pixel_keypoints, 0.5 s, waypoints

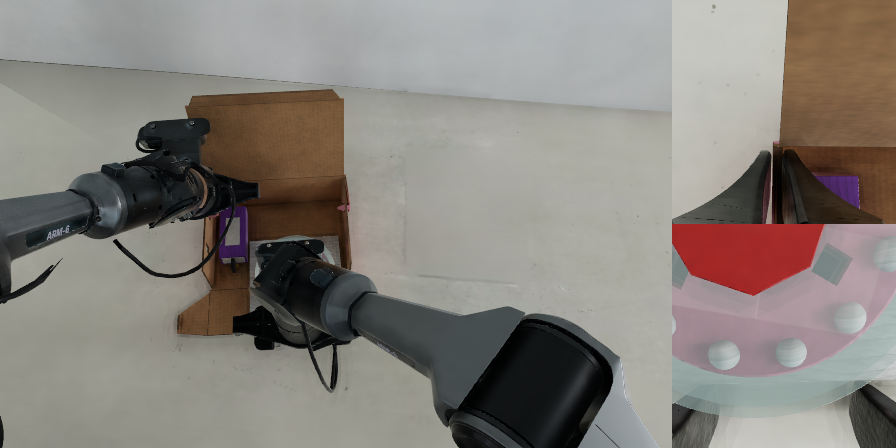R -39 146 726, 3 42 91, 100 -5 -1, 68. L -183 -41 772, -3 -2 100, 100 -5 3, 5. Camera 713, 0 -51 -86

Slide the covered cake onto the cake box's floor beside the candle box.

R466636481437672485508668485 L354462501382467501368467501
